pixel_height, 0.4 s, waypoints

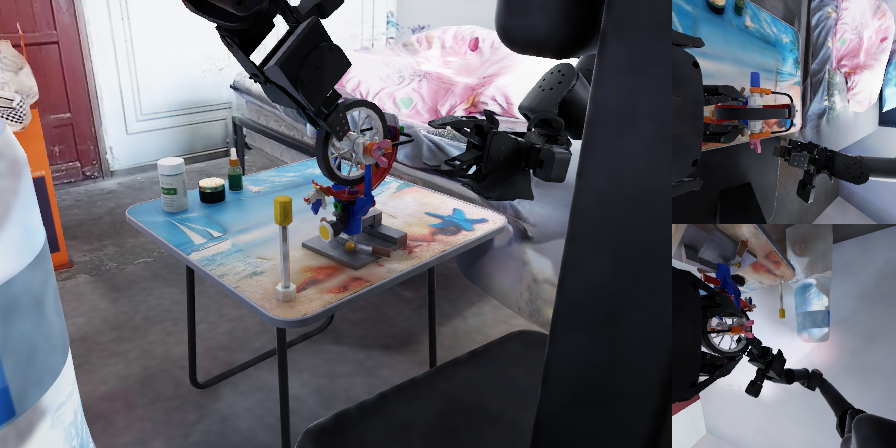R 153 265 907, -94 -15 -31, 12 -99 9, 55. L -6 237 917, 50 76 41, 63 0 -77, 36. Camera 461, 0 40 92, 100 0 0

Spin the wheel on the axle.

R433146196500500500501 L313153189521499472500
